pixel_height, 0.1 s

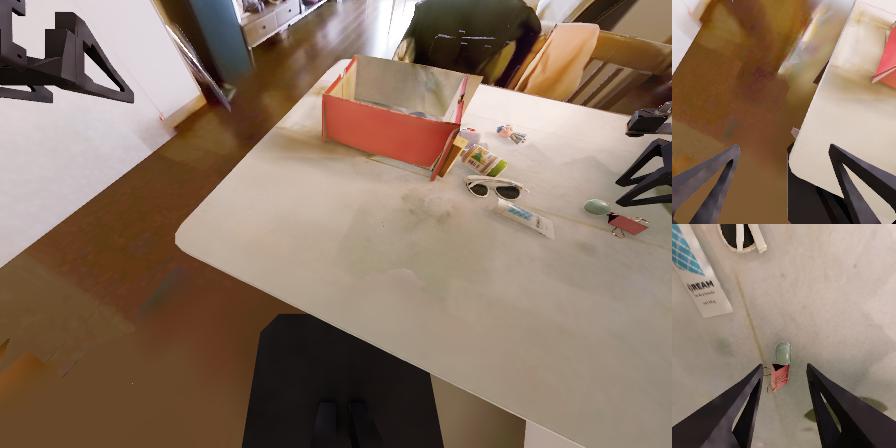R 504 266 221, -7 100 7, 55 -1 83, 49. L -308 132 259, 0 86 51, 100 0 1, 99. Base. Camera 328, 1 87 50, 100 -1 0

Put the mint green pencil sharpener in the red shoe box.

R615198044498498500499 L081092196
